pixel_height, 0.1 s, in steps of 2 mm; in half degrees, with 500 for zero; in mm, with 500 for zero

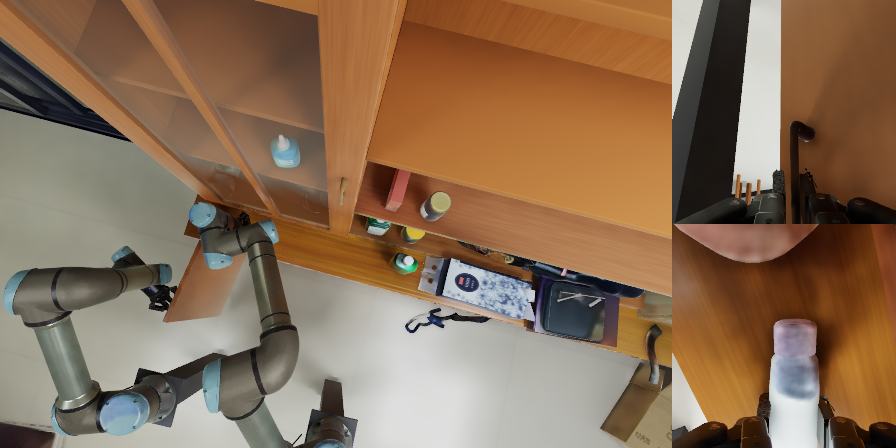R -325 1499 246, 20 98 -1, 56 -10 82, 31. L -638 1725 -31, 52 54 -67, 79 0 61, 12. Camera 1919, 0 98 18, 100 0 0

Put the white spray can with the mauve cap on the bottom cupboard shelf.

R243233220500500500469 L176310097500500500499
